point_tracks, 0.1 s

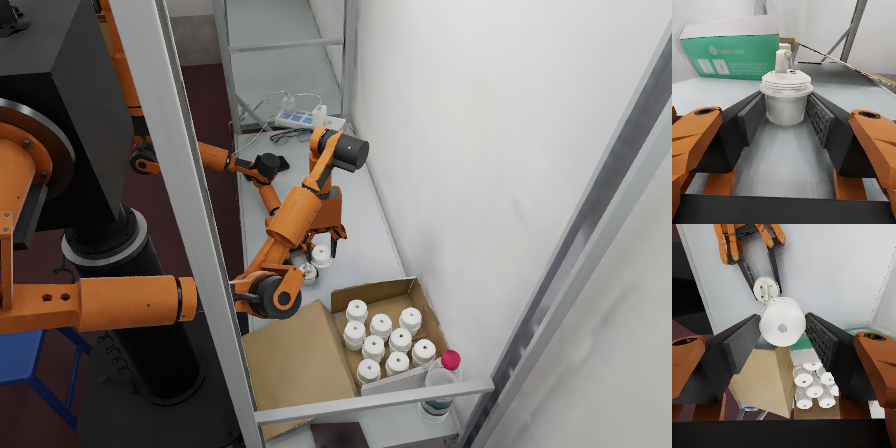R -34 69 1133, -2 69 73, 98 -13 15, 47. L -74 130 1242, 42 78 -46, -90 31 -30, 40. Camera 1008, 1 -69 -72
0: (321.0, 217.7, 1.046)
1: (307.0, 255.8, 1.128)
2: (335.4, 251.7, 1.138)
10: (289.1, 237.8, 1.298)
11: (296.0, 279.2, 1.233)
12: (317.5, 271.2, 1.251)

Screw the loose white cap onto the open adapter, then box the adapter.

0: (319.0, 218.5, 1.051)
1: (308.3, 255.8, 1.135)
2: (330.5, 252.7, 1.142)
10: (288.6, 238.2, 1.300)
11: (297.8, 278.7, 1.237)
12: (314.9, 272.3, 1.251)
